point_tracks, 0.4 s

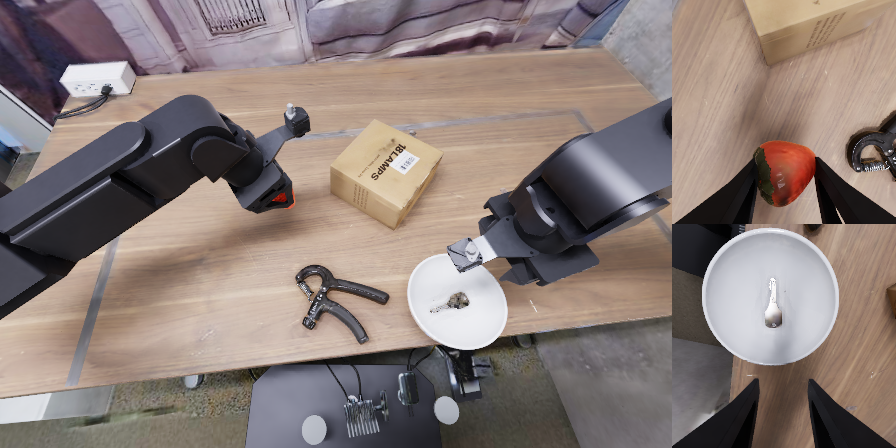R 212 49 388, 0 49 87, -33 -83 46, 37. L -88 -50 475, 34 27 90, 55 72 -43, 42. Base. Camera 501, 0 -49 -87
0: (560.2, 213.8, 0.283)
1: (512.5, 281.9, 0.374)
2: (486.9, 242.8, 0.401)
10: (230.5, 156.2, 0.367)
11: (289.7, 205.8, 0.461)
12: (271.6, 179.5, 0.488)
base: (0.000, 0.000, 0.000)

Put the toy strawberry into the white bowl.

0: (562.1, 212.2, 0.282)
1: (514.1, 280.8, 0.373)
2: (488.1, 241.2, 0.400)
10: (235.0, 154.5, 0.359)
11: (292.1, 202.0, 0.456)
12: (278.1, 181.7, 0.476)
